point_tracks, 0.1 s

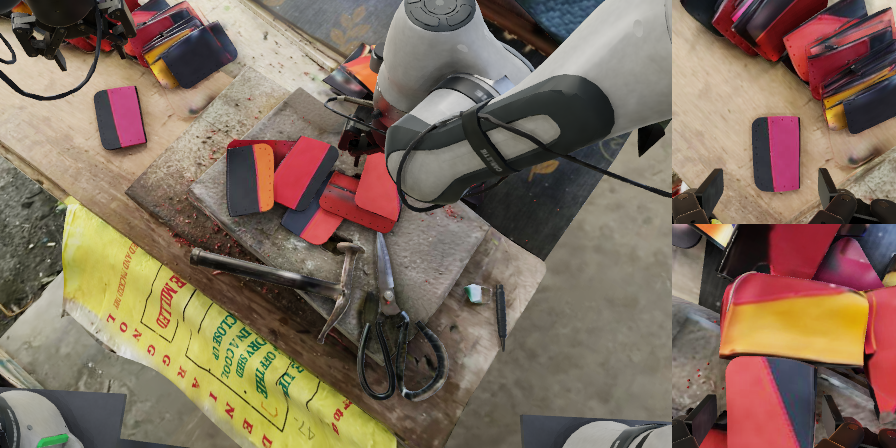R 75 -82 921, -7 37 93, 97 26 -3, 87. L -350 -237 887, -3 36 93, 97 -23 12, 81. Camera 876, 4 -37 -93
0: (399.7, 128.5, 0.810)
1: (351.7, 160.4, 0.922)
2: (421.2, 178.5, 0.920)
10: (61.6, 1.5, 0.775)
11: (128.9, 52.9, 0.893)
12: (57.7, 66.6, 0.881)

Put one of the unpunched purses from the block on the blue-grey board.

0: (400.3, 130.0, 0.809)
1: (353.4, 162.4, 0.922)
2: (420.7, 179.8, 0.919)
10: (61.6, 1.5, 0.775)
11: (129.0, 53.0, 0.893)
12: (57.6, 66.7, 0.881)
